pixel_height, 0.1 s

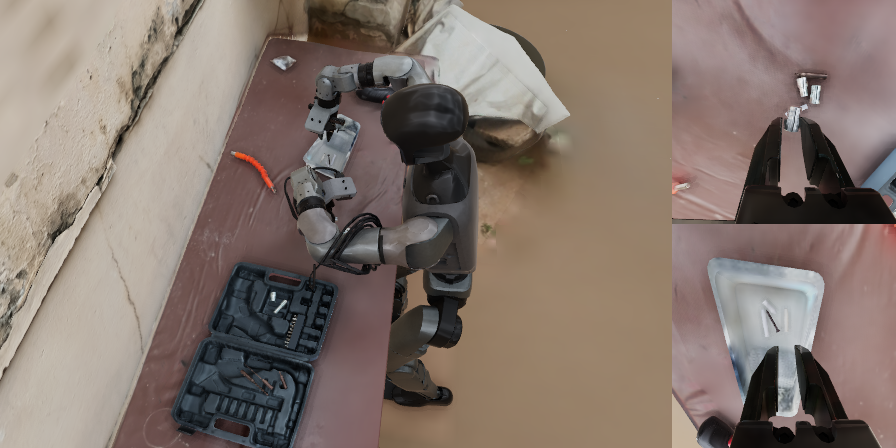R -21 1045 992, -6 99 -16, -92 1 40, 14. L -6 1062 740, 33 94 8, 26 -1 -97, 16. Camera 1119, 1 83 56, 100 -1 0

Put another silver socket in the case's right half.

R325137074500500500499 L330217061501500499484
